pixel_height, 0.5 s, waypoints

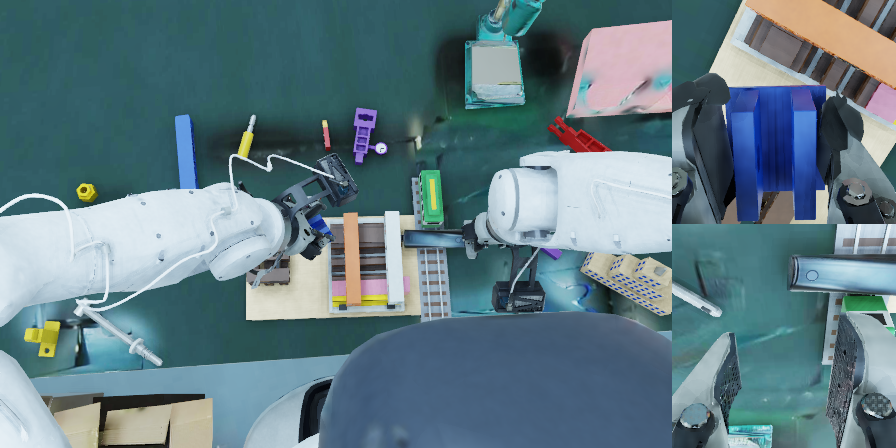R 239 909 214, 0 100 1, -100 0 -3, 40. L -27 895 235, 44 86 25, 51 -1 -86, 35. Camera 1050, 0 97 26, 100 0 0

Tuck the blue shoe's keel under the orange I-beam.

R486242141500500500499 L377242164502552500465
